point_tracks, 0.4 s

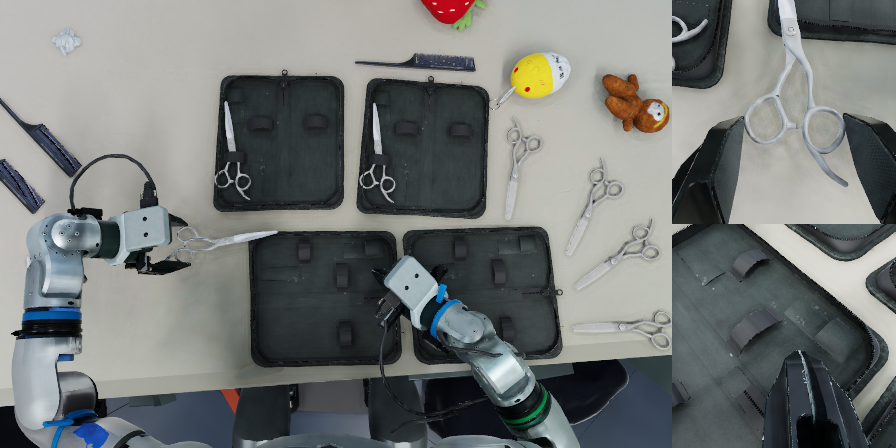R 63 74 810, -63 -39 67, 64 -75 17, 0. L -221 29 794, 64 8 76, 14 97 -22, 55. Camera 845, 2 -19 -98
0: (441.6, 316.0, 0.730)
1: (374.8, 279.8, 0.808)
2: (383.4, 269.3, 0.811)
10: (100.4, 239.4, 0.702)
11: (183.5, 270.2, 0.785)
12: (179.4, 219.0, 0.802)

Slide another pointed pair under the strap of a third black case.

0: (441.5, 316.0, 0.730)
1: (374.7, 279.7, 0.808)
2: (383.3, 269.2, 0.811)
10: (111.3, 233.0, 0.698)
11: (188.8, 257.5, 0.787)
12: (190.1, 233.9, 0.794)
